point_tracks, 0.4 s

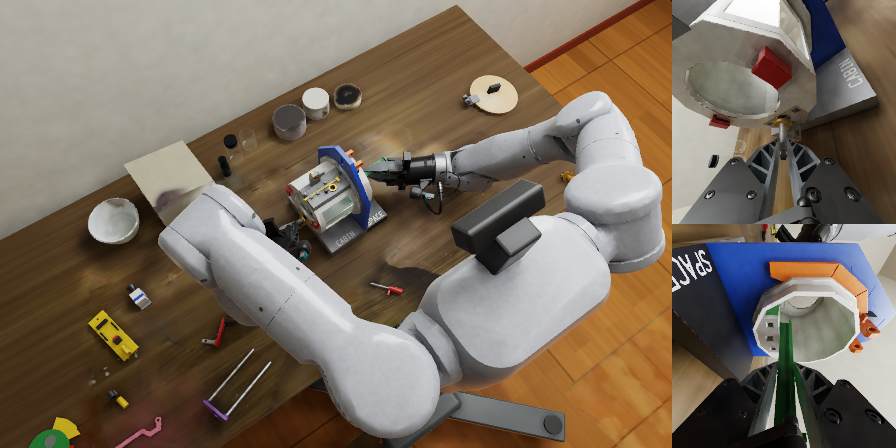R 75 -122 1193, -100 2 1, -1 -41 -91, 16. L -101 5 1159, 22 -54 81, 40 81 44, 7. Camera 1134, 0 -42 -91
0: (418.9, 171.2, 1.192)
1: (367.6, 176.0, 1.210)
2: (368.3, 168.4, 1.177)
10: (275.6, 257.3, 1.062)
11: (294.6, 230.7, 1.165)
12: (289.5, 221.2, 1.153)

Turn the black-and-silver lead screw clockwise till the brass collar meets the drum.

0: (419.0, 170.6, 1.192)
1: (367.9, 173.7, 1.203)
2: (368.3, 169.4, 1.184)
10: (278.1, 256.9, 1.061)
11: (299.0, 232.8, 1.166)
12: (291.0, 217.9, 1.148)
